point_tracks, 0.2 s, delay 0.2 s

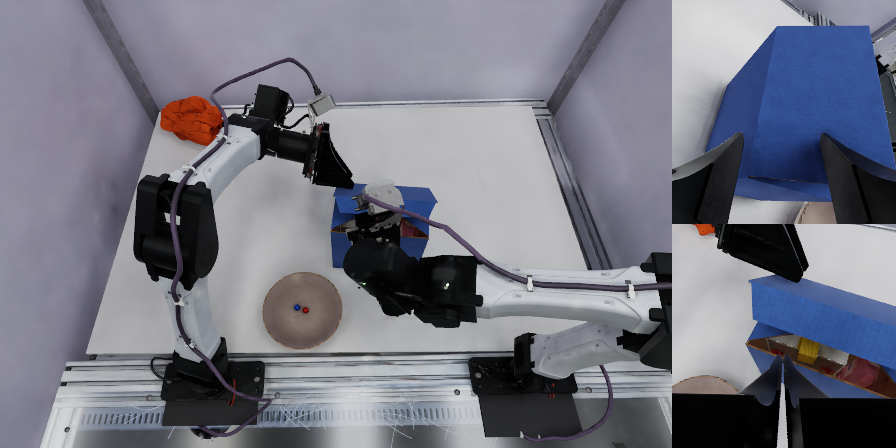R 44 6 704, -25 -65 71, 96 -24 11, 0. L 23 -96 806, 97 20 11, 2 38 -92, 63. Camera 855, -2 -50 -86
0: (384.4, 278.6, 0.618)
1: (355.9, 228.6, 0.703)
2: (366.8, 225.8, 0.705)
10: (288.2, 163.4, 0.793)
11: (348.4, 182.0, 0.768)
12: (346.3, 170.7, 0.844)

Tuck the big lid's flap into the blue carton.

0: (384.3, 278.6, 0.618)
1: (356.0, 228.5, 0.703)
2: (366.9, 225.8, 0.705)
10: (290.1, 170.9, 0.805)
11: (349.0, 188.5, 0.773)
12: (347.9, 179.2, 0.853)
